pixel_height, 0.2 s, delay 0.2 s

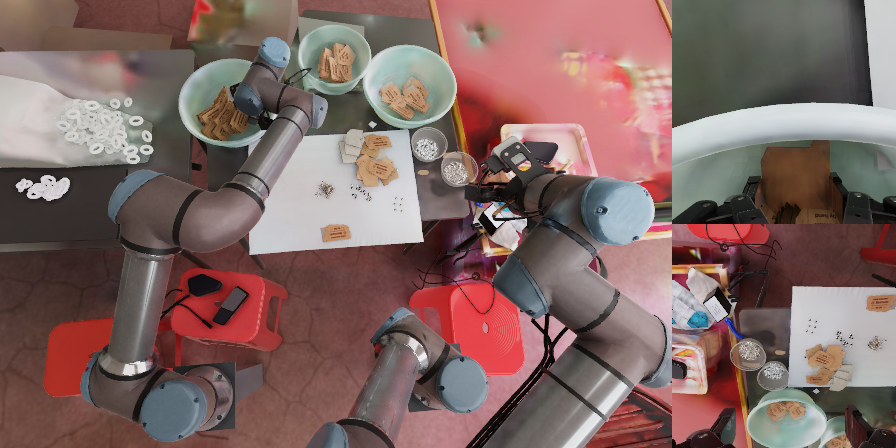R 329 675 292, -4 87 48, -100 0 -9, 88. L -224 1068 699, -34 94 4, -14 0 -99, 57. Camera 1108, 4 95 30, 100 -4 0

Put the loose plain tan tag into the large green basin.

R493186433 L253113041500500500511
